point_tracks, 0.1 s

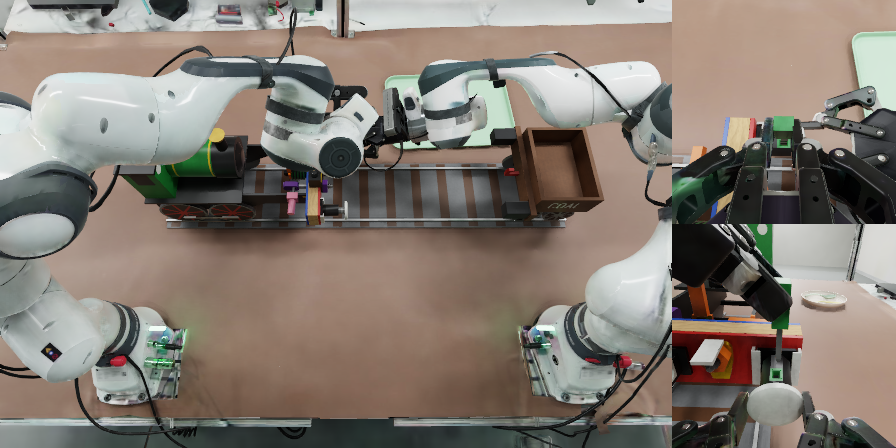R 20 -228 1051, -92 9 37, 1 -96 27, 46. L -2 -251 965, -3 -41 91, 100 -2 2, 15. Camera 1039, -1 -35 -94
0: (387.8, 129.3, 1.006)
1: (343.6, 148.9, 1.042)
2: (343.7, 126.5, 1.060)
10: (336.8, 130.2, 0.856)
11: (342.5, 120.2, 0.966)
12: (328.0, 120.4, 0.965)

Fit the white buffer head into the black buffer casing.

0: (386.5, 129.5, 1.007)
1: (342.4, 142.2, 1.048)
2: (342.5, 133.5, 1.055)
10: (336.9, 132.2, 0.863)
11: (338.8, 122.5, 0.973)
12: (330.6, 122.7, 0.972)
